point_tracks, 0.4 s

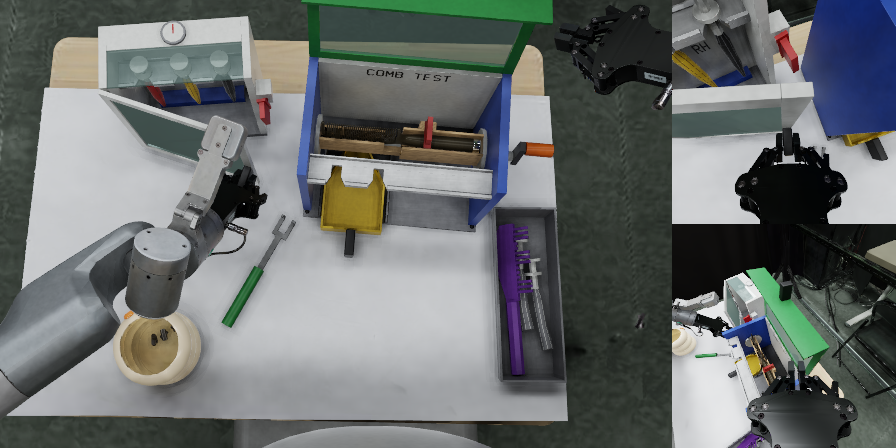R 234 -187 692, -73 -36 58, 55 -82 18, 5. L -128 -59 952, 24 -44 86, 93 36 -8, 13. Camera 1036, 0 -22 -98
0: (692.4, 65.4, 0.622)
1: (563.4, 47.5, 0.689)
2: (575.4, 28.8, 0.694)
10: (208.2, 219.3, 0.848)
11: (254.3, 185.5, 0.951)
12: (232.3, 177.0, 0.953)

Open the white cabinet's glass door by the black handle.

0: (692.5, 65.2, 0.621)
1: (563.6, 47.2, 0.689)
2: (575.3, 28.9, 0.694)
10: (164.2, 243.5, 0.837)
11: (223.6, 222.1, 0.941)
12: (207.4, 209.2, 0.945)
